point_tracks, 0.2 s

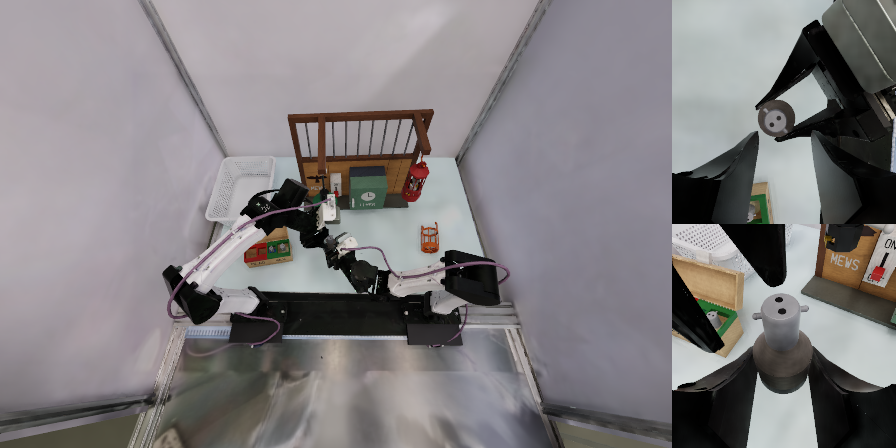R -21 69 854, -55 -70 45, 83 -48 28, 40. L -35 43 789, 75 32 58, 4 85 -52, 46. Camera 961, -2 -50 -86
0: (350.5, 272.5, 0.800)
1: (322.4, 249.0, 0.845)
2: (337.2, 240.2, 0.862)
10: (292.1, 225.9, 0.719)
11: (325.1, 247.5, 0.772)
12: (324.6, 228.8, 0.806)

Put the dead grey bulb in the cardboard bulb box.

0: (350.5, 272.5, 0.800)
1: (327.4, 246.1, 0.851)
2: (332.4, 243.1, 0.856)
10: (295.2, 225.6, 0.727)
11: (328.0, 245.9, 0.781)
12: (327.0, 227.4, 0.814)
